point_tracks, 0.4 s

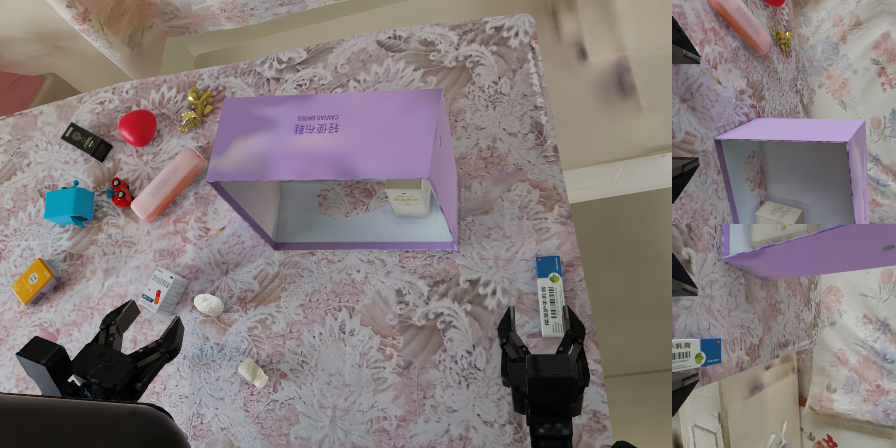R 259 120 771, 14 -73 67, 96 -5 -26, 58. L -245 126 819, 42 -67 61, 90 24 -35, 70. Camera 890, -27 -30 -91
0: (547.0, 404.4, 0.690)
1: (506.7, 317.7, 0.781)
2: (571.2, 317.1, 0.761)
10: (97.6, 391.3, 0.745)
11: (182.9, 327.1, 0.803)
12: (129.9, 307.4, 0.834)

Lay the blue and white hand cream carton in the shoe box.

0: (558.6, 416.5, 0.687)
1: (516.5, 329.1, 0.780)
2: (581.4, 328.3, 0.759)
10: (97.7, 391.4, 0.745)
11: (182.9, 327.2, 0.803)
12: (129.9, 307.5, 0.835)
